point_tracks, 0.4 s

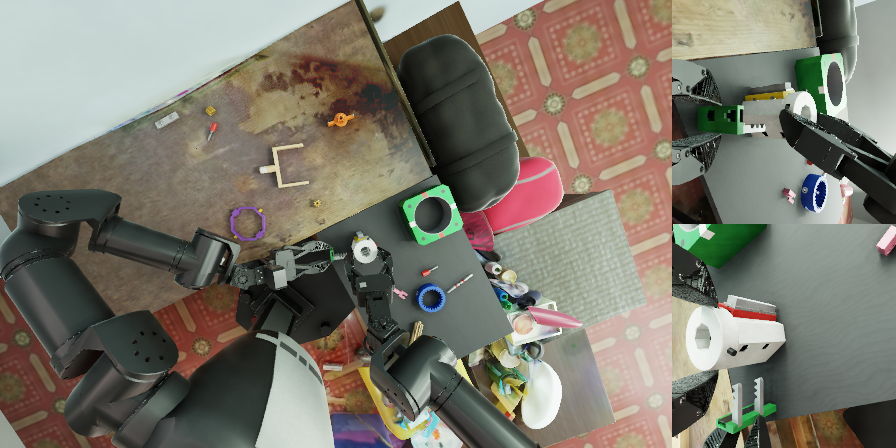R 78 72 749, -6 -58 81, -99 12 2, 63. L -20 84 794, 87 -15 48, 12 99 11, 28. Camera 819, 0 11 -99
0: (372.5, 284.5, 0.652)
1: (380.5, 248.8, 0.748)
2: (349.8, 252.5, 0.750)
10: (289.1, 262.7, 0.737)
11: (329.9, 261.6, 0.797)
12: (327.9, 245.2, 0.792)

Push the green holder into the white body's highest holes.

0: (364.2, 284.6, 0.652)
1: (371.9, 252.2, 0.749)
2: (356.7, 249.6, 0.749)
10: (289.1, 262.7, 0.737)
11: (329.3, 256.9, 0.795)
12: (328.5, 250.0, 0.793)
